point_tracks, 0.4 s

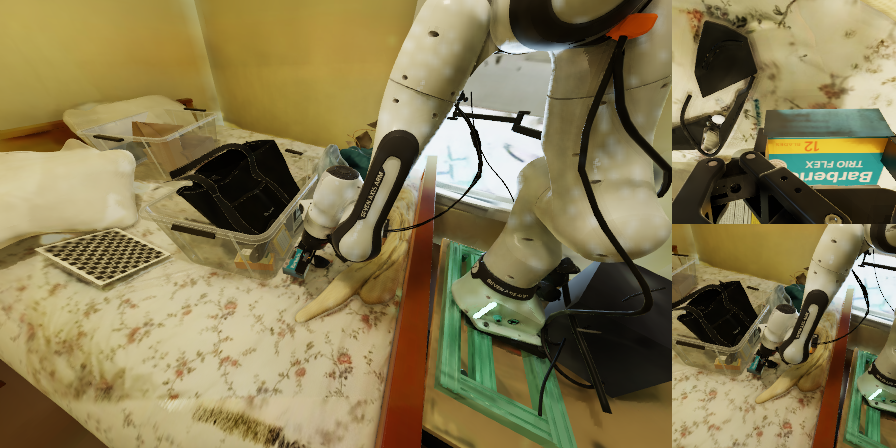R -100 125 666, -34 69 64, -25 59 -77, 79. Camera 596, 7 -78 -63
0: (314.8, 239.1, 0.589)
1: (309.6, 252.7, 0.704)
2: (298.1, 275.9, 0.628)

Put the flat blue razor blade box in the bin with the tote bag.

0: (314.9, 238.8, 0.588)
1: (308.0, 256.6, 0.688)
2: (301.2, 270.6, 0.643)
